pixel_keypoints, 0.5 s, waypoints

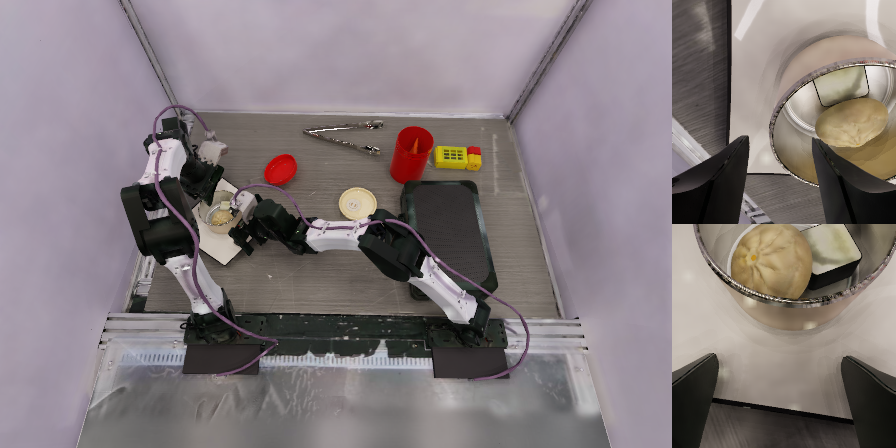R -256 13 1054, -81 -15 56, 44 -79 42, 87. L -371 -77 1040, 8 26 96, 90 39 -19, 43. Camera 981, 1 -47 -88

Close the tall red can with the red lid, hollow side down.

R475454435422451391448426438 L365399474397428479371432472
